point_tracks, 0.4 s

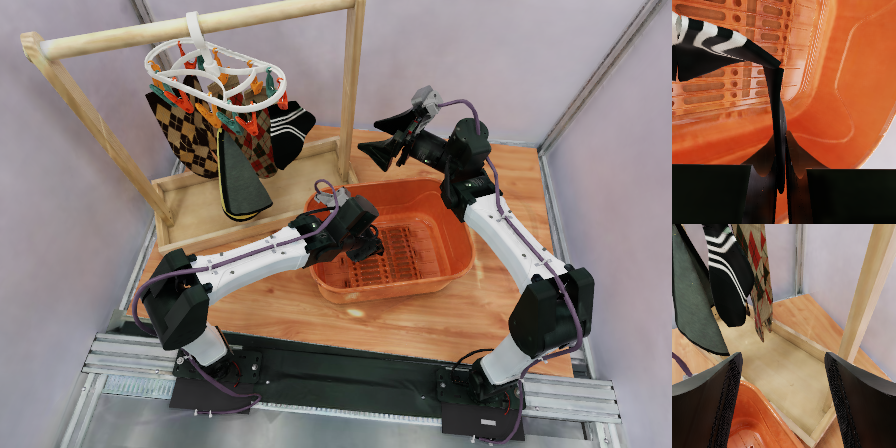R 75 -185 775, -86 -49 16, 50 -74 44, 67. L 97 51 869, 47 -5 88, 74 -52 -43, 4. Camera 944, 2 -49 -87
0: (424.6, 161.2, 0.755)
1: (362.6, 148.3, 0.756)
2: (381.9, 121.4, 0.794)
10: (355.8, 252.2, 0.764)
11: (381.9, 243.5, 0.864)
12: (373.7, 248.6, 0.874)

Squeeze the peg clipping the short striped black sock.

0: (424.7, 161.1, 0.755)
1: (362.4, 148.6, 0.755)
2: (382.1, 121.2, 0.794)
10: (356.6, 262.1, 0.827)
11: (380.5, 252.5, 0.928)
12: (374.3, 256.5, 0.936)
